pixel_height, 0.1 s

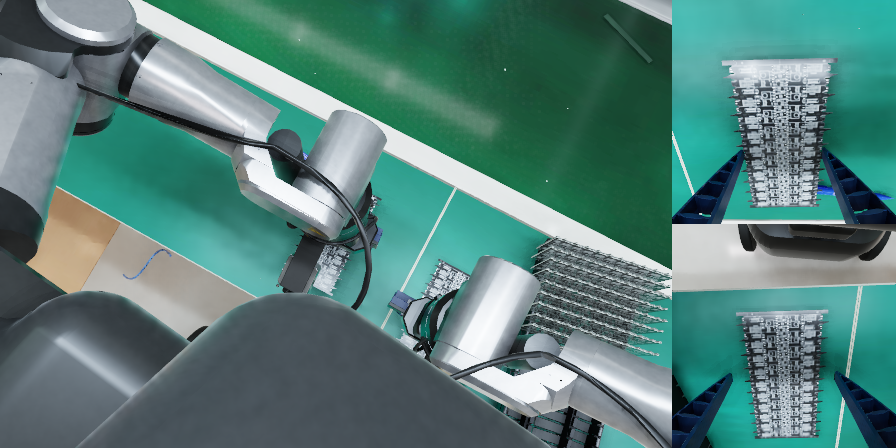R 146 855 35, 0 100 0, -87 0 49, 100. L -3 839 181, 0 100 -1, -89 0 45, 76. Camera 880, 0 98 22, 100 0 0

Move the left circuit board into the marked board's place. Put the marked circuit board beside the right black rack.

R436330025500500500501 L342232042501502500483
